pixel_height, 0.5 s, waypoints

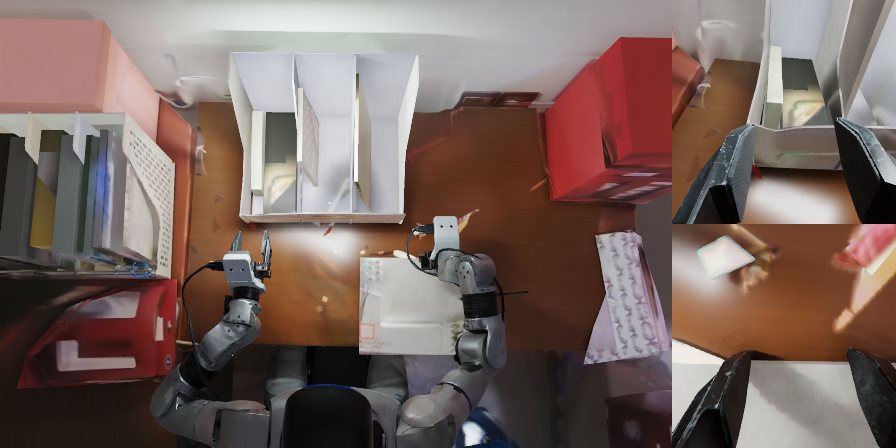R 218 1164 151, -1 97 26, 100 0 0, 57. L -161 1023 170, 4 25 97, 99 -11 -1, 45. Camera 1176, 0 98 19, 100 0 0

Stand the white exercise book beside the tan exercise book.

R437272010496500500501 L253236153500500500501
